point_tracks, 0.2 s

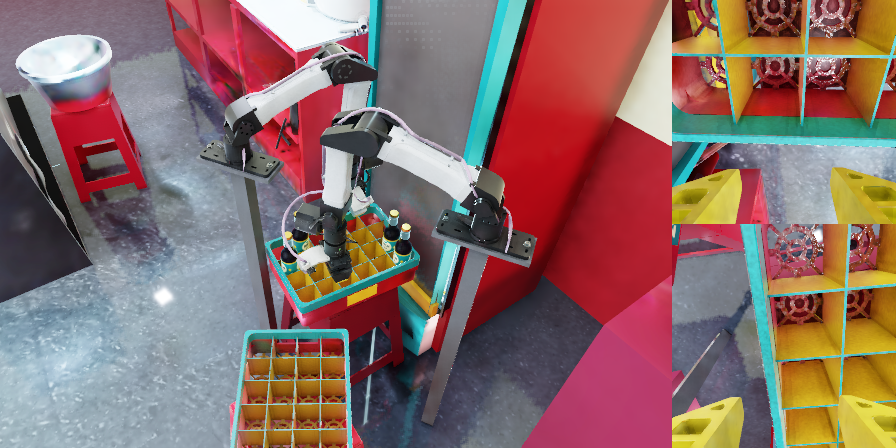R -5 128 1392, -2 69 72, -41 -67 62, 48. L 34 -62 1581, 0 64 77, -87 37 -31, 46. Camera 817, 0 -70 -72
0: (335.1, 241.7, 1.306)
1: (339.3, 280.2, 1.371)
2: (329.1, 262.0, 1.414)
10: (347.6, 176.6, 1.489)
11: (337.6, 207.9, 1.571)
12: (356.0, 200.2, 1.591)

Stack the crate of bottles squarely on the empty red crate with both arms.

0: (335.5, 246.3, 1.310)
1: (341.3, 284.4, 1.374)
2: (330.2, 266.9, 1.417)
10: (345.3, 180.6, 1.490)
11: (333.8, 211.5, 1.571)
12: (352.4, 204.9, 1.592)
